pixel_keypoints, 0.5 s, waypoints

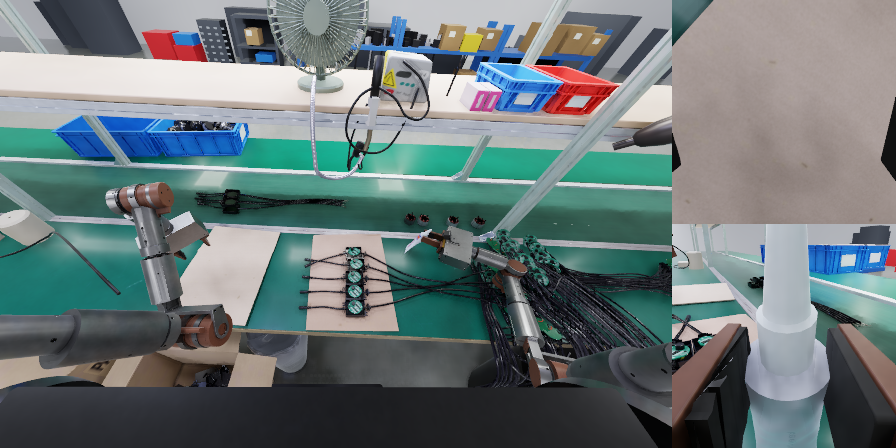R 328 45 778, -89 -33 31, 45 -65 61, 23. L -469 81 711, -4 46 89, 80 -52 30, 72. Base. Head 0 49. Camera 720, 4 -67 -74

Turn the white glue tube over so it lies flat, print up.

R636545495597536518599527509 L337514500373525500346548500 B500500500
